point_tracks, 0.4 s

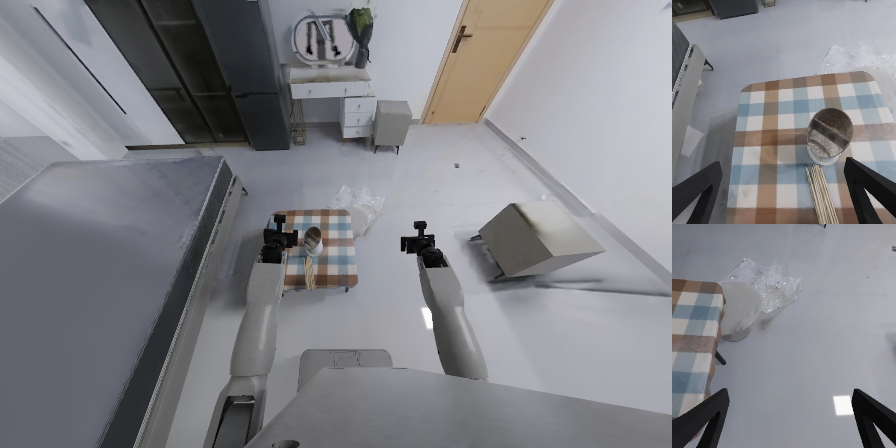R 348 64 852, 8 -29 95, 99 -7 -10, 89. L -231 34 833, -7 -34 94, 99 8 11, 89. Base. Camera 1152, 0 -57 -82
0: (422.5, 249.2, 0.737)
1: (400.5, 238.9, 0.857)
2: (425.4, 237.4, 0.847)
10: (278.0, 243.4, 0.720)
11: (296.3, 232.5, 0.839)
12: (271.2, 230.8, 0.827)
base: (0.000, 0.000, 0.000)

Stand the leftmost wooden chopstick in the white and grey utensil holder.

base: (0.017, -0.010, -0.008)
